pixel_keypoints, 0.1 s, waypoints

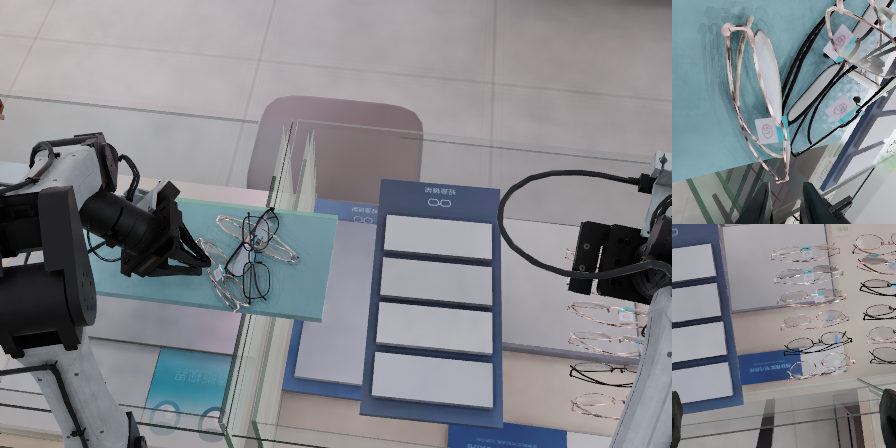R 303 50 761, 12 9 99, 97 20 -14, 98. L -189 54 1036, 67 44 60, 72 -58 -38, 16. Camera 976, 0 -54 -84

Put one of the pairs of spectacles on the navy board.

L294503501373551503358570501
